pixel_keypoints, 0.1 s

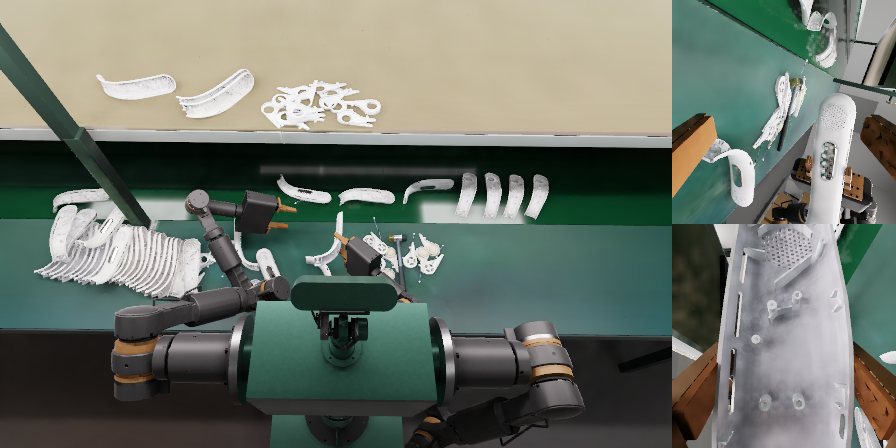R 7 54 1161, -66 -55 51, 2 66 75, 49. L -150 -18 1234, 89 13 45, 42 -64 -65, 69. Camera 1187, 1 -51 -86

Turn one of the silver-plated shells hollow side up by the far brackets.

R550571485520527502522547494 L414492477456490500439518494
